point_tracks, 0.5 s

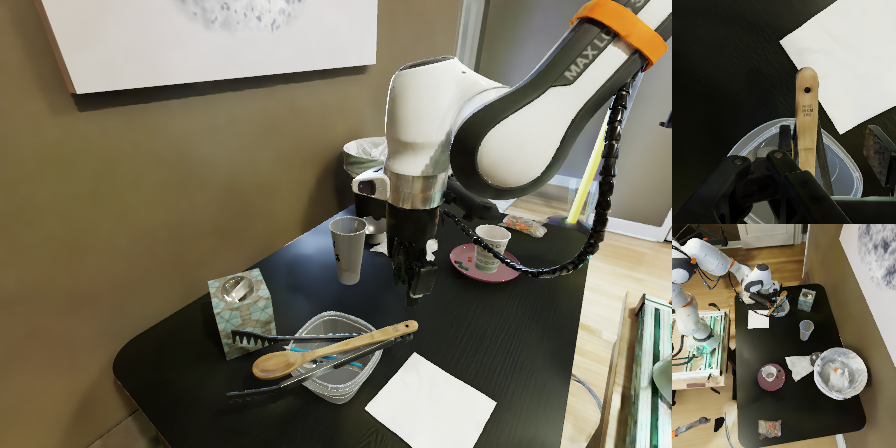R 118 112 548, 3 88 47, 20 45 -87, 52. Camera 566, -3 -88 -47
0: (411.1, 227.7, 0.492)
1: (397.7, 277.2, 0.579)
2: (414.4, 304.3, 0.517)

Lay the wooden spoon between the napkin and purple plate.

0: (410.0, 256.5, 0.523)
1: (397.8, 301.2, 0.606)
2: (412.3, 325.1, 0.552)
